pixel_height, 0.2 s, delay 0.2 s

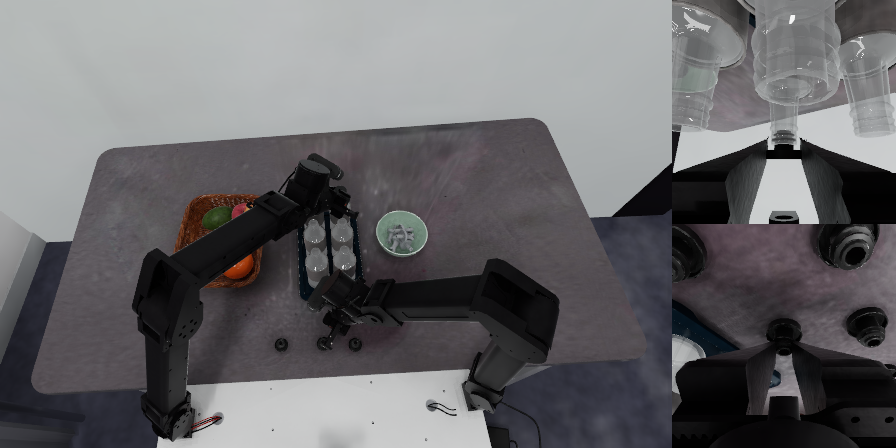R -18 898 290, -38 90 21, -48 0 -87, 13. L -2 759 538, 44 64 63, -82 0 58, 28. Camera 920, -1 86 51, 100 1 0

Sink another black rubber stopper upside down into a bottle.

R333315023500500500487 L339195158499500500472
